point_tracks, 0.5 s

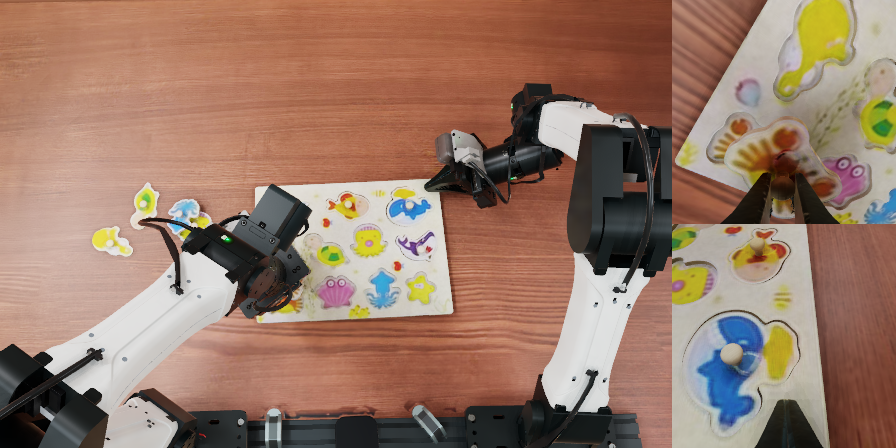R 155 -60 929, -82 26 51, -4 -91 40, 0. L -79 83 835, 14 18 97, 79 -62 0, 10. Camera 880, -1 -33 -94
0: (505.9, 163.0, 0.868)
1: (433.7, 191.8, 0.925)
2: (432.4, 180.7, 0.933)
10: (258.2, 273.4, 0.718)
11: (289.4, 274.9, 0.835)
12: (272.8, 288.0, 0.835)

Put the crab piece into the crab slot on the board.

0: (504.8, 171.9, 0.880)
1: (437.1, 204.3, 0.943)
2: (435.6, 193.5, 0.952)
10: (264.1, 280.1, 0.740)
11: (285.3, 287.2, 0.857)
12: (277.7, 298.6, 0.854)
